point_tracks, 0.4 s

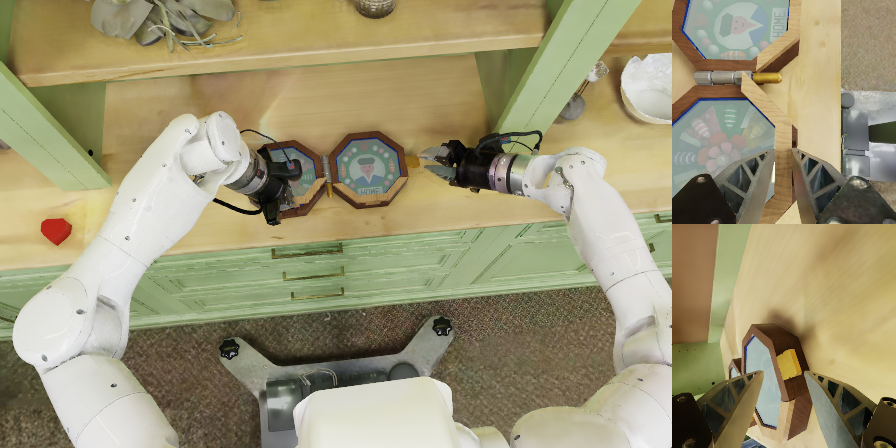R 183 -121 1088, -73 -19 65, 48 53 70, 38. L -92 -48 1052, 37 22 90, 16 94 -30, 13. Camera 1233, 0 -34 -94
0: (479.1, 172.3, 1.009)
1: (420.4, 156.2, 1.067)
2: (430.8, 173.5, 1.108)
10: (259.0, 181.7, 0.944)
11: (290.7, 207.4, 1.047)
12: (288.5, 191.8, 1.057)

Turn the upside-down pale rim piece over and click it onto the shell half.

0: (478.9, 172.3, 1.009)
1: (420.3, 156.4, 1.068)
2: (430.6, 173.4, 1.108)
10: (260.5, 179.5, 0.936)
11: (288.2, 204.0, 1.043)
12: (286.8, 194.6, 1.049)
